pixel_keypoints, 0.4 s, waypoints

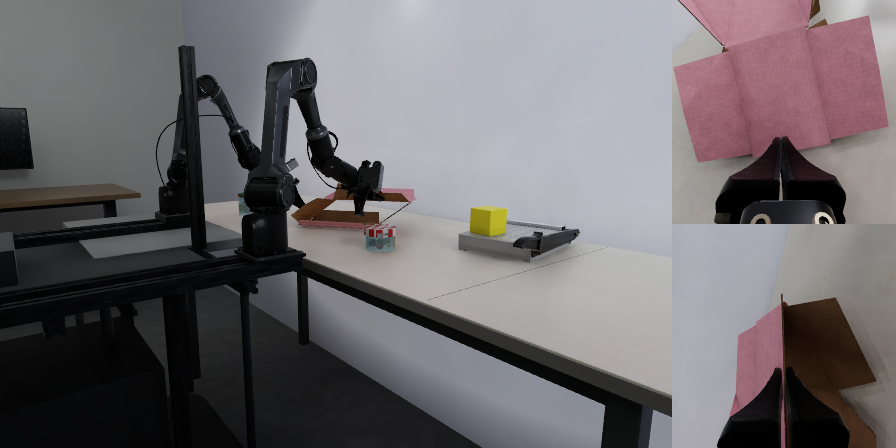R 126 -79 1347, 71 31 63, -14 94 -31, 3. L -117 -67 1516, 74 67 -6, -43 41 -81, 0. Camera 271, -1 -98 -18

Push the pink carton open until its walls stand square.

R515437500544456499543463501 L439435499464473495467470495
